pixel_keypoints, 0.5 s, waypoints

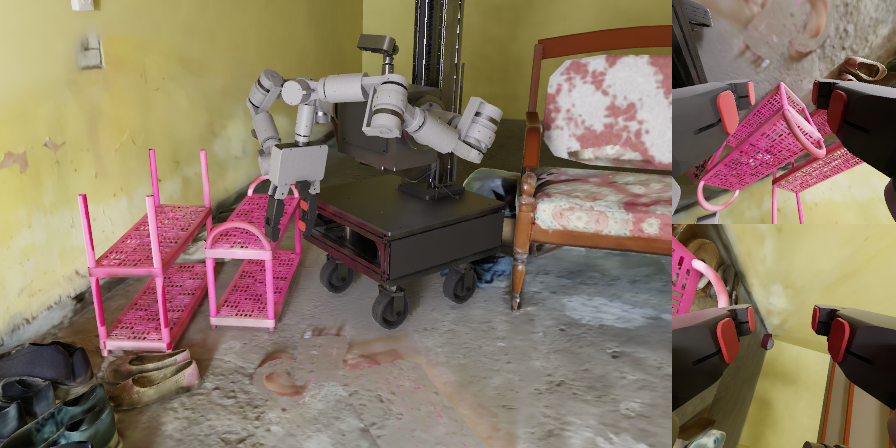R -299 -307 2370, -32 -22 92, -26 -91 -31, 106. L -147 25 1838, -17 90 40, -78 13 -61, 106. Camera 1042, 0 -94 -34

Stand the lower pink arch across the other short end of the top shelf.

R433388499431403498421363499 L458459501436516500470509500
